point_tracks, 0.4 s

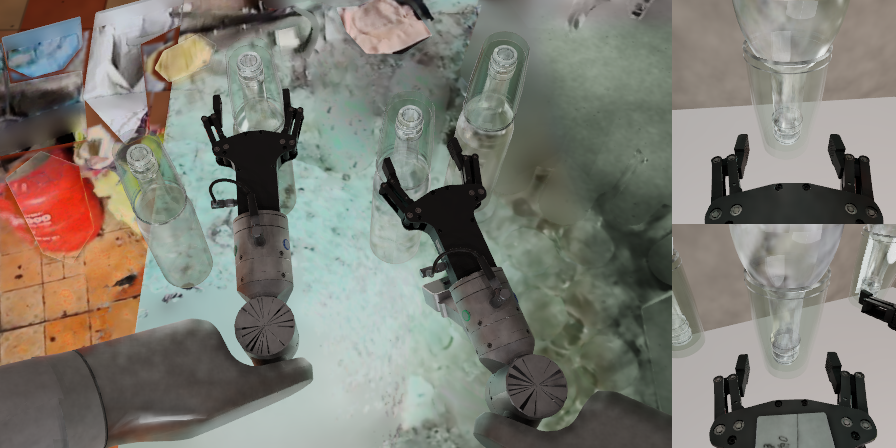R 94 -65 739, -34 -89 31, -94 31 -16, 69. L -93 -131 768, -10 -93 35, -99 9 -4, 69. Camera 862, -1 -50 -86
0: (468.7, 264.5, 0.701)
1: (461.2, 151.3, 0.746)
2: (385.2, 175.5, 0.731)
10: (259.4, 206.2, 0.727)
11: (212.6, 110.3, 0.766)
12: (292.6, 103.3, 0.770)

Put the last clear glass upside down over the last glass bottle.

0: (486.1, 299.5, 0.685)
1: (477.5, 181.8, 0.730)
2: (399.3, 207.5, 0.716)
10: (261.7, 240.4, 0.710)
11: (214.1, 140.6, 0.751)
12: (296.4, 133.7, 0.754)
